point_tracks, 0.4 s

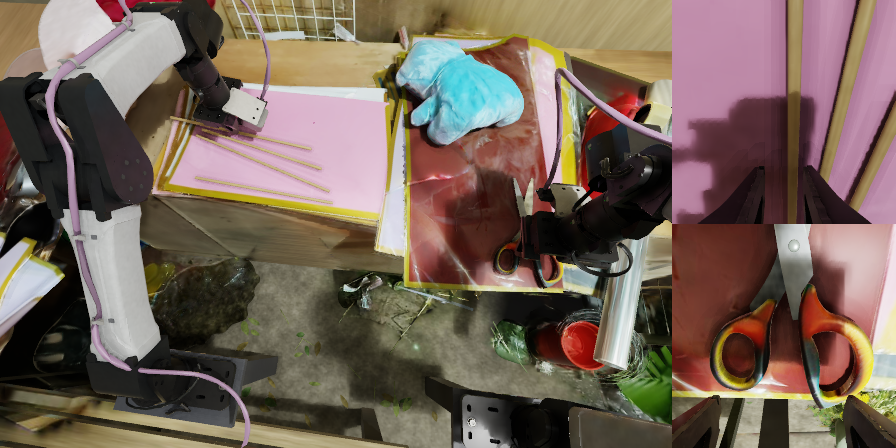R 344 49 513, 6 37 93, 99 12 -12, 61. L -221 -217 672, 8 28 96, -28 93 -24, 20. Camera 585, -6 -37 -93
0: (592.2, 227.0, 0.402)
1: (515.7, 249.9, 0.517)
2: (567.1, 256.3, 0.508)
10: (209.0, 86.3, 0.558)
11: (232.0, 132.7, 0.667)
12: (238.6, 117.4, 0.677)

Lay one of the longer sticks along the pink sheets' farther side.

0: (589.5, 229.1, 0.408)
1: (514.5, 251.3, 0.523)
2: (564.3, 257.7, 0.514)
10: (210.2, 89.2, 0.562)
11: (232.8, 135.0, 0.672)
12: (239.3, 120.0, 0.681)
